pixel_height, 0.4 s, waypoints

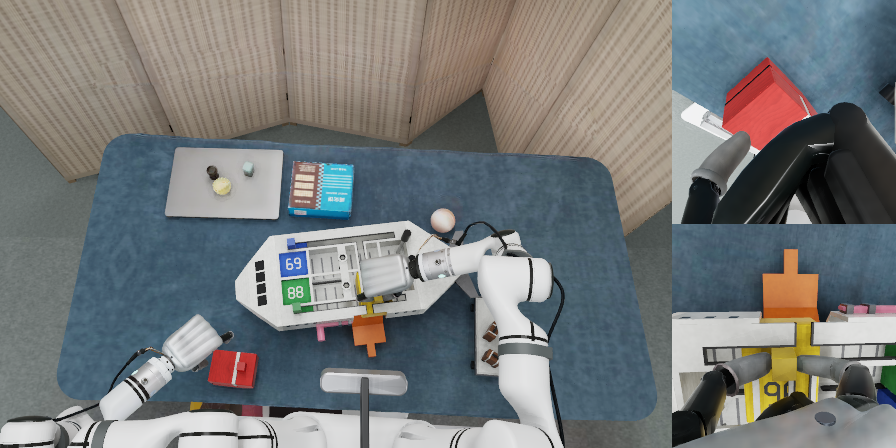R 104 1186 335, -6 98 -18, -99 -8 -13, 17, tips 3 100 118, -8 118 144, -14 80 85, -30 80 74, -46 82 67. L -254 1212 221, 30 95 -7, 71 -17 69, 53, tips 10 88 132, 27 135 147, 22 86 74, 40 82 70, 57 84 61. Camera 1337, 1 92 40, 100 -1 0

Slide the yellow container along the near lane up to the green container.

R369299150500500500483i500500500 L214352124500500500506t500500500i500500500r500500500l500500500
